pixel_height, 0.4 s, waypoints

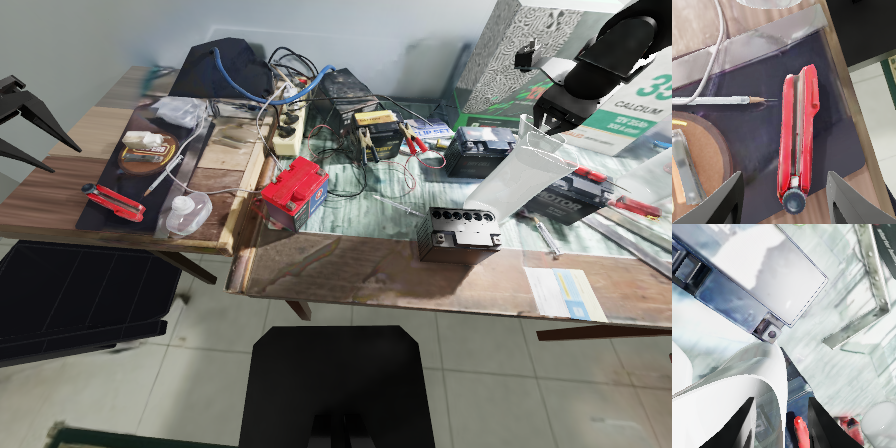R 379 262 347, 22 95 20, 74 -30 60, 28. L -429 273 269, 44 88 -17, -35 -1 -94, 45. Base. Camera 414, 2 87 49, 100 -2 0

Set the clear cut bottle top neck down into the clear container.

R545129149500500500498 L059156141500500500501 B500500500
